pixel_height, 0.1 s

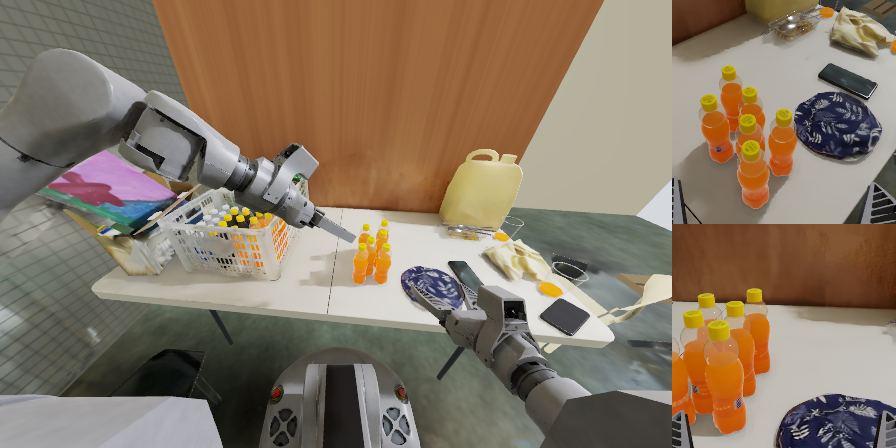R 272 416 332, -2 37 93, 100 1 2, 119. L 0 266 401, 61 67 43, 58 0 -81, 119. Base. Camera 600, 0 55 84, 100 -1 0

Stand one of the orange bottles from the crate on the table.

R438288184 B509497502
